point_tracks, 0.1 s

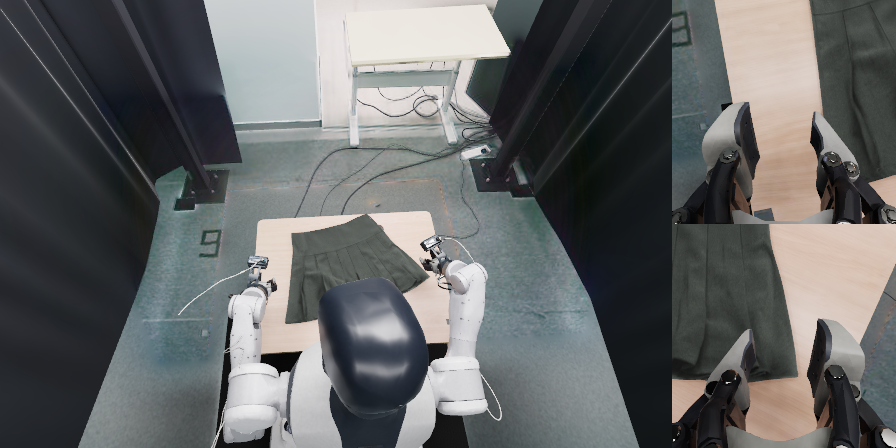R 351 131 1409, -36 -21 91, 87 -42 24, 43. L -255 206 1338, 7 -22 97, 99 9 -5, 43. Camera 1390, -1 -53 -85
0: (445.2, 267.1, 1.300)
1: (419.2, 260.9, 1.401)
2: (432.3, 253.8, 1.417)
10: (258.4, 292.7, 1.221)
11: (275.7, 280.3, 1.336)
12: (259.1, 278.6, 1.339)

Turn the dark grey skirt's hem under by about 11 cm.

0: (442.6, 263.7, 1.323)
1: (416.9, 259.6, 1.424)
2: (429.1, 252.1, 1.441)
10: (267.3, 295.8, 1.240)
11: (283.5, 284.8, 1.356)
12: (267.3, 283.6, 1.359)
